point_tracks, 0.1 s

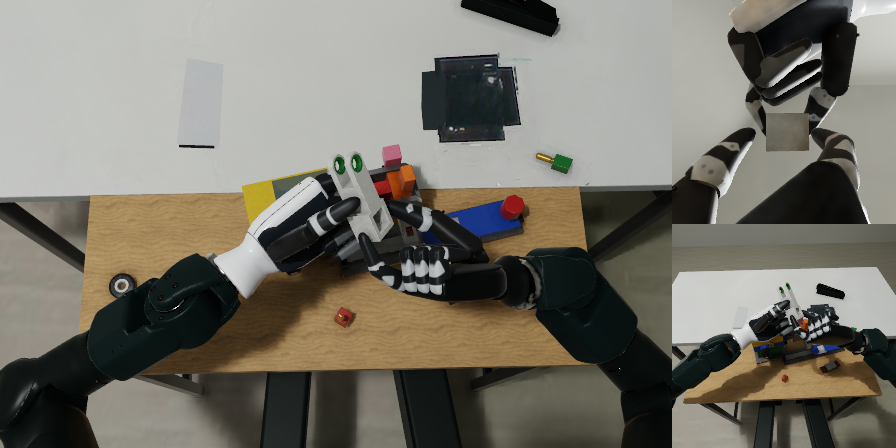R 42 -2 718, -74 -66 -7, -47 60 -64, 45, tips 9 65 189, 25 127 188, 7 87 132, -14 98 127, -34 112 121. L 27 -30 701, 70 -32 -64, 42 -53 73, 21, tips 11 104 181, 1 134 195, 15 94 146, 37 102 140, 57 114 131. Camera 1017, 0 -29 -96
0: (462.8, 299.3, 0.727)
1: (390.4, 203.8, 0.739)
2: (362.6, 241.9, 0.697)
3: (0.009, 0.065, 0.189)
4: (0.025, 0.127, 0.188)
5: (0.007, 0.087, 0.132)
6: (-0.014, 0.098, 0.127)
7: (-0.034, 0.112, 0.121)
10: (284.2, 232.0, 0.778)
11: (370.7, 183.7, 0.716)
12: (354.2, 204.6, 0.686)
13: (0.011, 0.104, 0.181)
14: (0.001, 0.134, 0.195)
15: (0.015, 0.094, 0.146)
16: (0.037, 0.102, 0.140)
17: (0.057, 0.114, 0.131)

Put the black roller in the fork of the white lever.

0: (456.7, 296.3, 0.727)
1: (384.8, 200.4, 0.741)
2: (355.5, 239.4, 0.698)
4: (0.025, 0.126, 0.188)
10: (284.2, 232.0, 0.778)
11: (366.5, 189.0, 0.709)
12: (358.6, 199.0, 0.694)
